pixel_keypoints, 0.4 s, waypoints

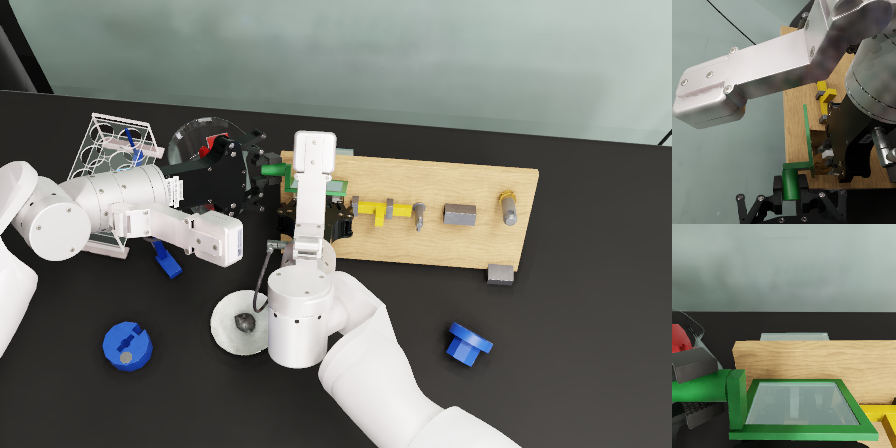R -22 -27 1036, 5 -47 88, 100 7 -2, 19. L -76 -62 958, 80 -20 57, -5 91 40, 16. Camera 1007, 0 -44 -90

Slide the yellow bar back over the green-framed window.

R473573455462492460499495459 L337447500433438499433399501
